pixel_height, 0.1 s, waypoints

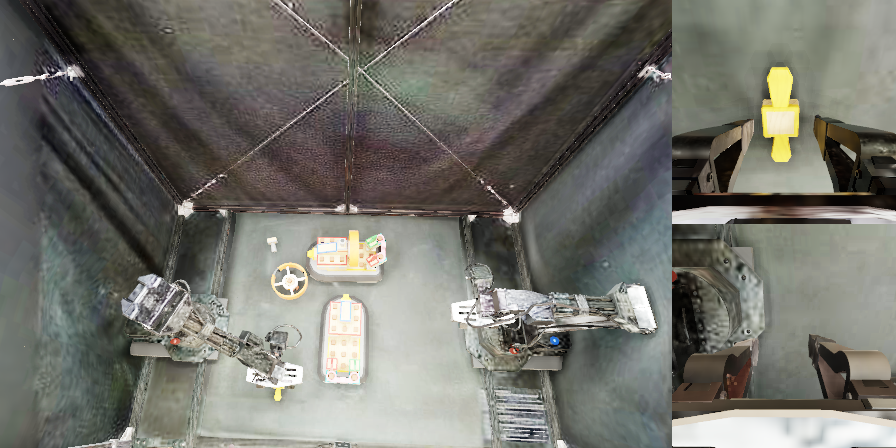R 358 1028 209, -1 100 -1, -100 -1 3, 45. L -170 1206 72, 1 100 -9, 100 -1 -4, 52. Camera 1228, 0 90 44, 100 0 0

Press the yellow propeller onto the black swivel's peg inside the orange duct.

R471323200500500499501 L279382020501501501501
